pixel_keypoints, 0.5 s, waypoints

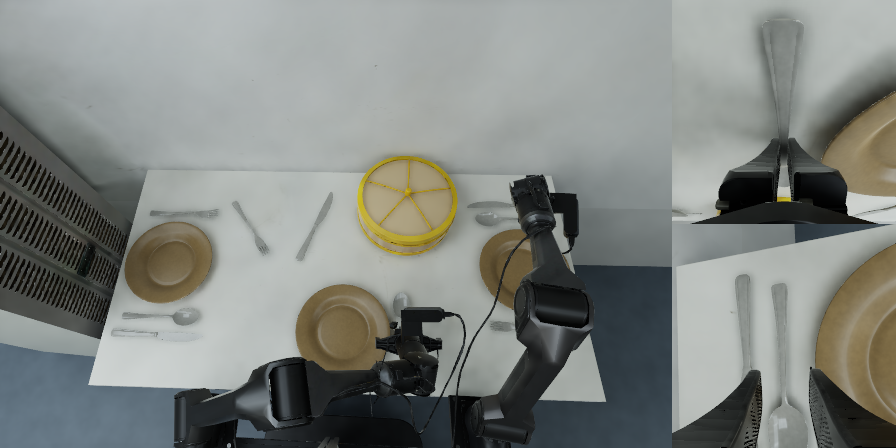R 477 -28 964, 45 15 88, -6 99 -14, 25. L 161 257 944, 3 -7 100, -100 0 2, 6. Camera 990, -2 -43 -90

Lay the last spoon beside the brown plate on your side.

R694468501694467501695498500 L575691503564660502572661502
